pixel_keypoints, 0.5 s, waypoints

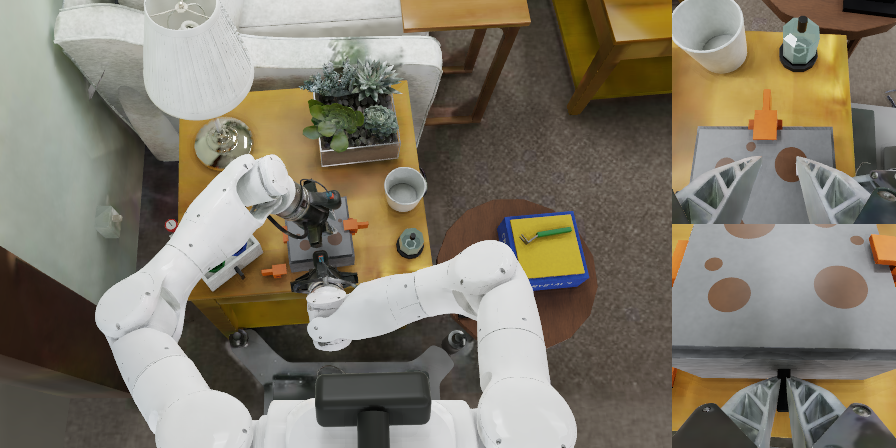R -29 110 1437, -6 -25 97, 99 -12 3, 9. L -9 1 1374, 47 26 84, 13 93 -35, 25. Camera 1423, -1 -35 -94

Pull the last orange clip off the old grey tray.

R490599500483573500492570500 L484470512513509510510476511
